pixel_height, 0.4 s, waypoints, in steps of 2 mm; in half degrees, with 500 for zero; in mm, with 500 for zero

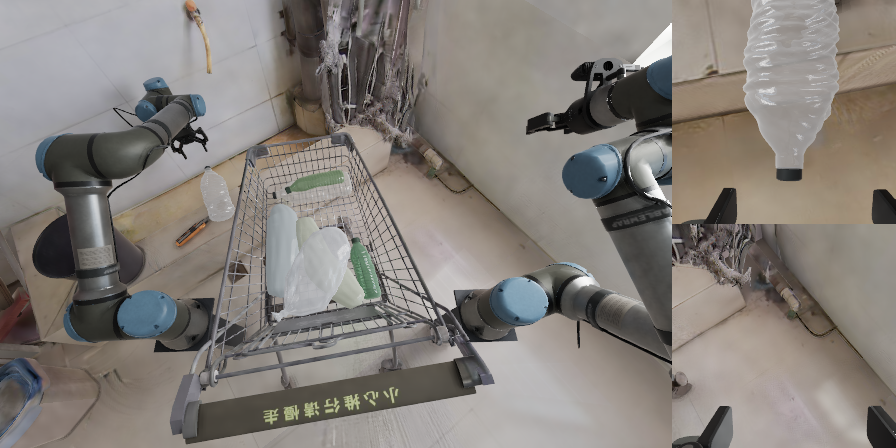R 508 587 536, 0 87 49, 100 0 0, 87. L -631 1057 853, 14 94 -31, -91 0 -42, 87. Camera 1429, -2 90 44, 100 2 0

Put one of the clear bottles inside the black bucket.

L211176131496503499499
